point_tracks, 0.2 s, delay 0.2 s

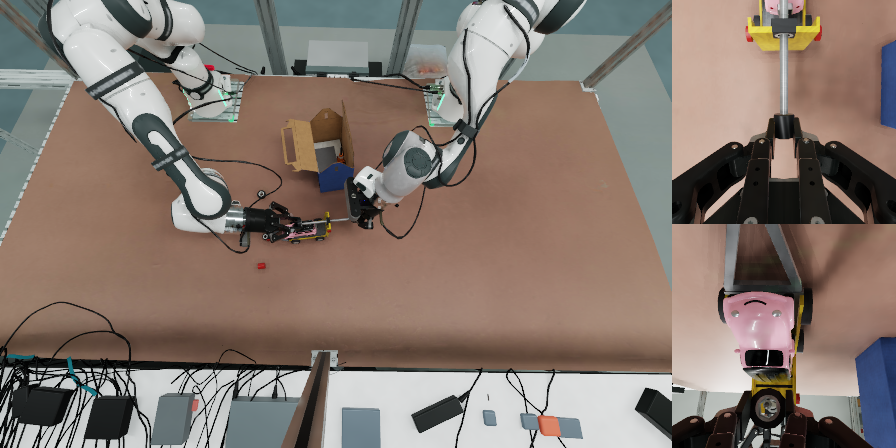R -132 -1 876, 86 8 51, -11 -94 32, 32. L 68 -21 883, -33 32 89, -11 -95 30, 20. Camera 932, 1 -32 -95
0: (260.9, 220.8, 0.815)
1: (297.2, 231.2, 0.867)
2: (296.3, 216.6, 0.884)
10: (372.0, 203.9, 0.776)
11: (355.2, 212.3, 0.889)
12: (356.9, 223.4, 0.877)

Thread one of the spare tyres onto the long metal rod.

0: (261.4, 221.5, 0.818)
1: (297.3, 227.1, 0.876)
2: (296.9, 221.5, 0.882)
10: (372.0, 204.0, 0.776)
11: (355.7, 215.1, 0.886)
12: (356.5, 220.6, 0.880)
